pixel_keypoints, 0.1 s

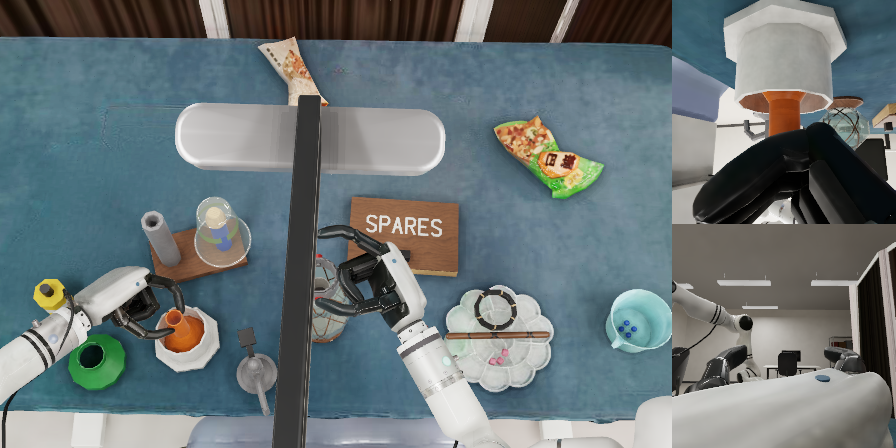R -17 56 954, -87 -20 -46, -1 -91 41, 80, tips -1 83 135, -11 152 147, -18 70 92, -34 75 80, -51 77 69. L -238 144 1152, 81 49 33, 36 -85 39, 24, tips -2 98 117, 17 122 145, 20 69 88, 37 74 78, 53 77 69. Camera 1209, 0 -42 -91

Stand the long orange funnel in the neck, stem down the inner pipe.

R566592500486629499486510501t500501500i500499500 L267589496344632494335658499t500500500i500499500
